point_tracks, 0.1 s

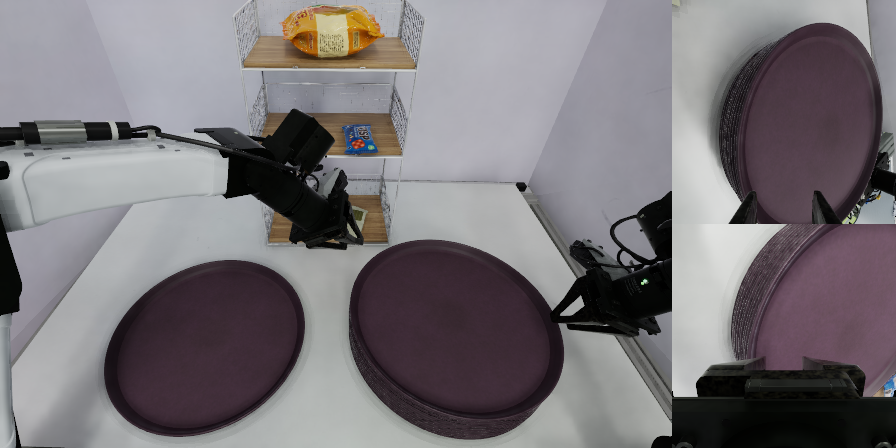R 353 146 521, -45 52 73, -88 -38 -27, 33. L 24 29 571, 63 48 61, 77 -26 -58, 32. Camera 589, 1 -75 -66
0: (655.1, 290.2, 0.434)
1: (578.3, 324.7, 0.529)
2: (554.1, 314.1, 0.514)
10: (300.6, 204.6, 0.497)
11: (363.0, 237.5, 0.555)
12: (338.2, 244.8, 0.586)

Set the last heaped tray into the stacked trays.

0: (632.6, 270.7, 0.439)
1: (559.6, 307.6, 0.535)
2: (534.7, 294.4, 0.521)
10: (278.8, 225.8, 0.510)
11: (338.9, 263.5, 0.564)
12: (313.8, 270.8, 0.592)
